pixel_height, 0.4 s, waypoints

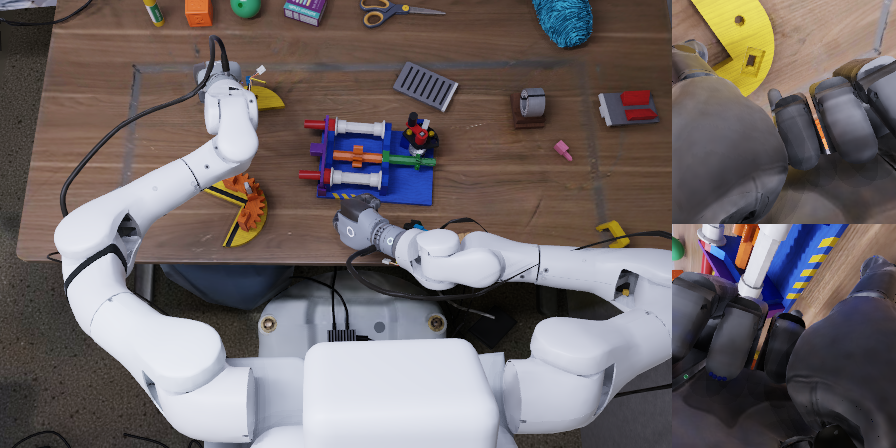R 65 1215 391, 27 71 65, 92 1 -39, 72, tips -66 -128 232, -65 -213 231, -25 -142 130, -7 -151 124, 12 -154 121. L -218 1188 626, -17 98 -14, -51 4 86, 69, tips -61 127 229, -63 208 228, -20 146 129, -1 148 123, 18 153 118. Camera 1279, 0 96 29, 100 0 0

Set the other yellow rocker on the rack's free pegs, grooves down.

R367215064500500500502t500499500i500500500 L231094066500457506503t500501500i500500500
